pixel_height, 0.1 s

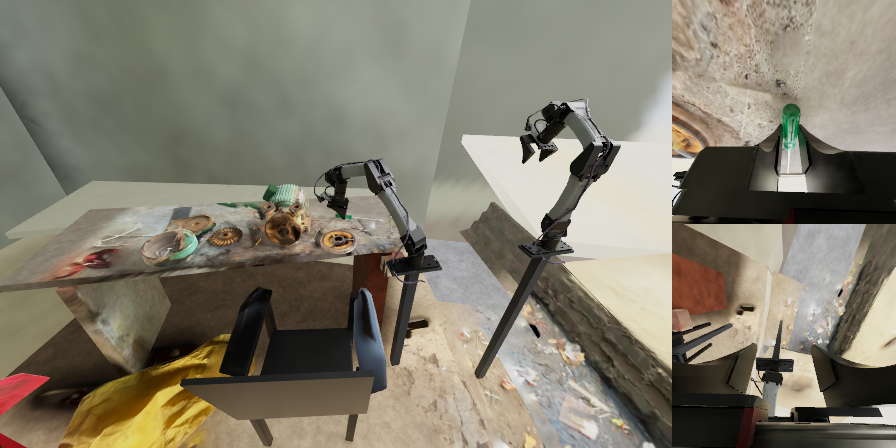R 915 456 1237, -11 88 47, 98 1 21, 87. L 34 755 1223, -13 99 3, 19 -1 98, 23. Camera 769, 0 55 84, 100 0 0

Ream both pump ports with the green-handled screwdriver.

L343212042500501503477
